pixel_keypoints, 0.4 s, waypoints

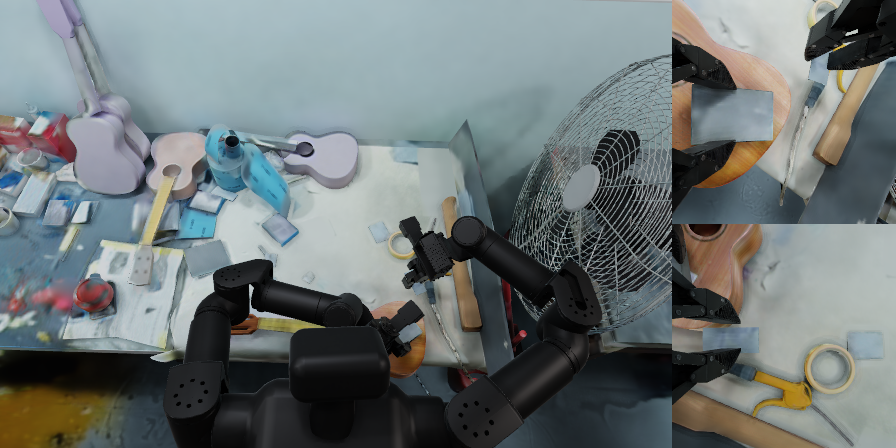R 232 164 1204, -5 41 91, 92 -34 20, 33. L 171 308 1151, 38 17 91, 59 71 -38, 65. Camera 1249, 1 -49 -87

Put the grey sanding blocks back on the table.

R588570497572592498585584496 L529621523550633525532605519
